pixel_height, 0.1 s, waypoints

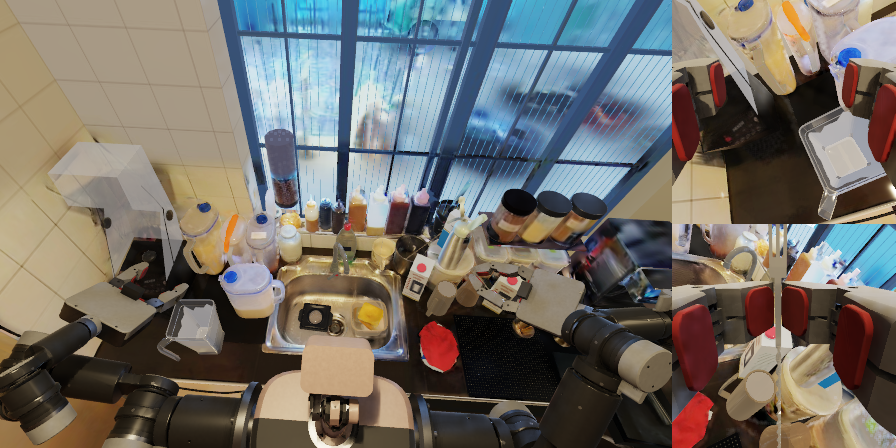R 426 831 528, -65 39 65, 49 -44 75, 10. L -468 812 485, 5 62 78, 86 37 -35, 106. Camera 1222, 2 76 65, 100 -2 0

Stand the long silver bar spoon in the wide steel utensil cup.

R458254426502499509499 L163280409500500500501
